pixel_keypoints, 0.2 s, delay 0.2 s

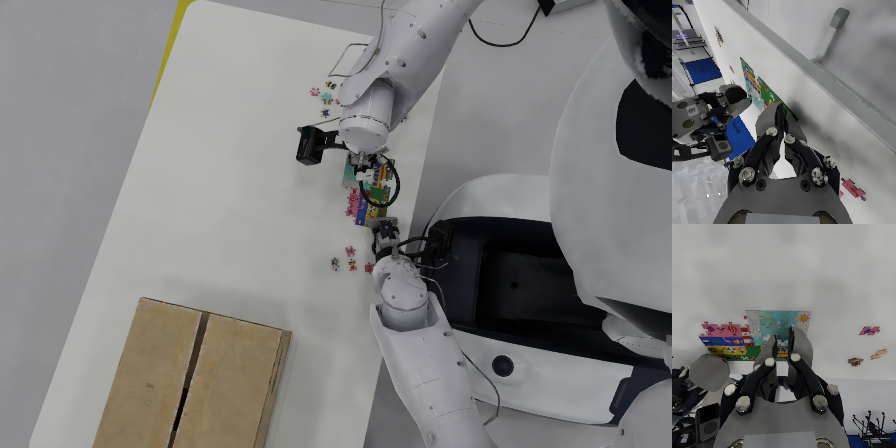R 52 -119 1003, 0 25 97, 18 -95 25, 12. L 90 -5 986, -6 -59 80, 5 80 60, 0. Camera 968, 0 -23 -97

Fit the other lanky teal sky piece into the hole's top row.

R529382505525427505527409504 L555557503546506503545494504
